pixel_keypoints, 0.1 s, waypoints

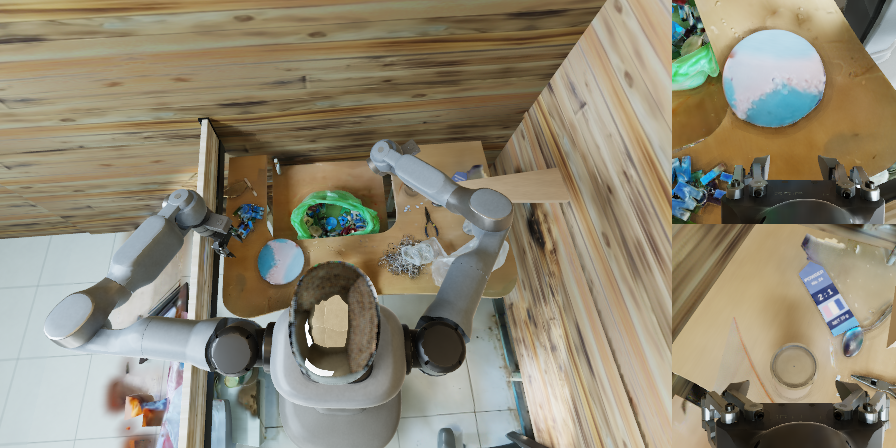R 280 -168 1324, 43 13 89, 46 82 -34, 92. L -335 85 1200, 21 44 87, -31 88 -37, 54. Camera 1258, -2 -39 -92

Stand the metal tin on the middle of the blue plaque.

R567422518568418515583449518 L385516499398554498408521501
